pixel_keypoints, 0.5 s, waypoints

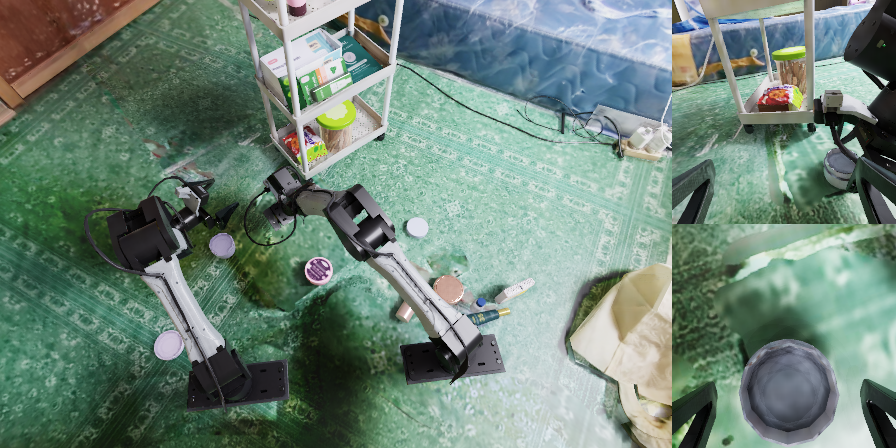R -156 -42 1192, -32 9 94, 76 -57 31, 98. L -311 -82 1061, 67 -61 42, 73 65 -23, 97. Camera 1070, -2 -47 -88

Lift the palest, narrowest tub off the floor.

R458470496432495495466461498 L350495499402477499372434501
